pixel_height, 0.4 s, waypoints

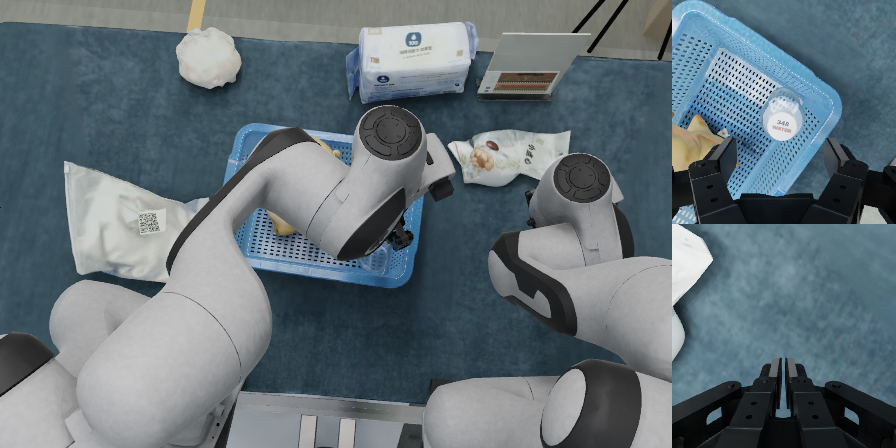R 358 1164 336, 14 99 7, 42 1 -91, 5. L 74 1034 320, 4 100 2, 42 0 -91, 65. Camera 1288, 0 96 29, 100 0 0

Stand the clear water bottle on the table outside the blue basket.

R544231124500500500559 L382226206500500500501
